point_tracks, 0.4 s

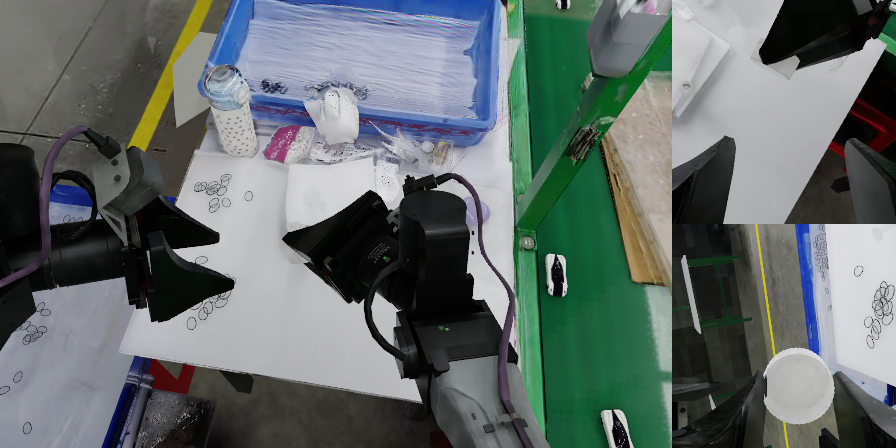R -37 27 580, -60 -38 70, 41 60 68, 38. L -129 35 520, 90 -13 41, 38 69 -61, 64. Camera 728, 0 -50 -87
0: (370.2, 296.1, 0.496)
1: (293.1, 232.5, 0.561)
2: (315.3, 260.2, 0.600)
10: (89.5, 277.0, 0.470)
11: (224.1, 287.1, 0.494)
12: (205.9, 229.6, 0.545)

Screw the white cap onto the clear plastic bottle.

0: (401.2, 310.7, 0.477)
1: (308.1, 245.5, 0.521)
2: (311.7, 254.4, 0.538)
10: (120.4, 269.9, 0.482)
11: (246.8, 291.3, 0.480)
12: (240.0, 222.1, 0.526)
